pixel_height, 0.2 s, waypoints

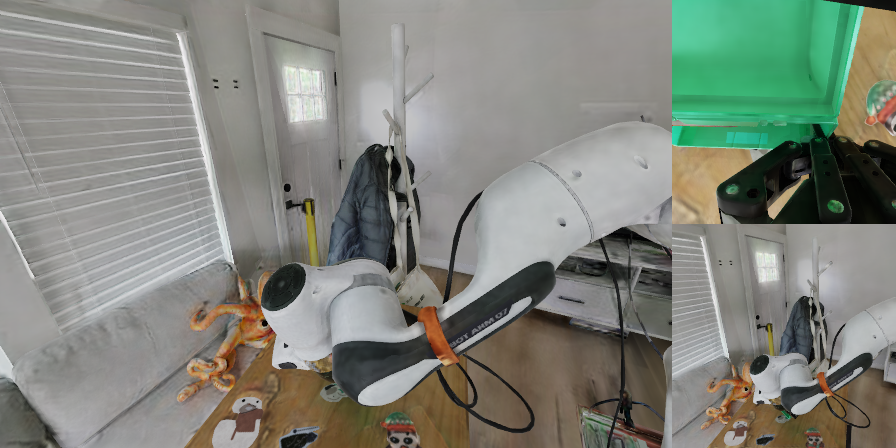R 7 512 427, 27 90 35, 66 9 -75, 4. Camera 578, -2 36 93, 100 6 0

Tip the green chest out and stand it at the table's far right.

R347385066515488480497
